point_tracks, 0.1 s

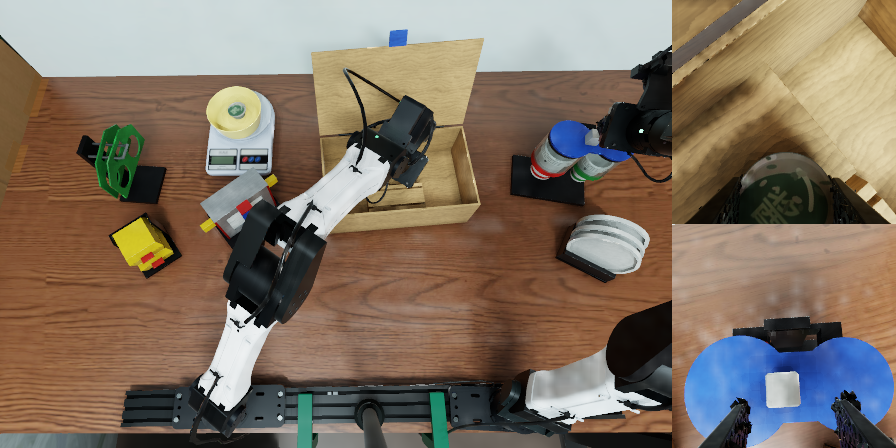R 462 -160 649, 15 -29 95, 98 18 -10, 35. L 143 -129 819, 33 -11 94, 81 54 -22, 35. Camera 799, -3 -35 -94
0: (661.1, 131.8, 0.535)
1: (597.4, 124.7, 0.651)
2: (632.1, 130.0, 0.646)
10: (393.4, 159.4, 0.706)
11: (415.6, 169.0, 0.812)
12: (393.0, 155.5, 0.825)

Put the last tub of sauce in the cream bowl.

0: (661.0, 131.8, 0.535)
1: (597.1, 124.7, 0.652)
2: (632.4, 130.0, 0.646)
10: (392.1, 146.7, 0.655)
11: (416.3, 156.3, 0.761)
12: (393.2, 142.9, 0.773)
